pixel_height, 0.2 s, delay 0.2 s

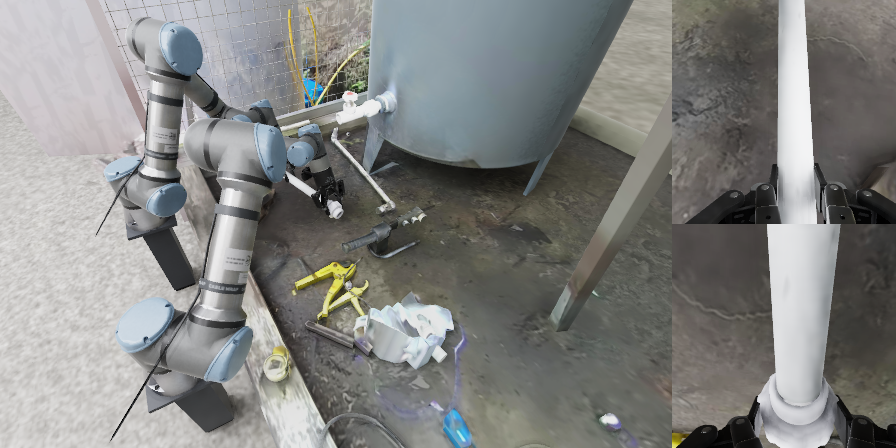R -8 894 963, 28 91 -31, 74 0 68, 63. L -196 897 1164, 32 88 -34, -73 0 -68, 32. Camera 958, 0 71 70, 100 0 0

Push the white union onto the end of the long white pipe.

R334209067495500496460 L290178061500500500468
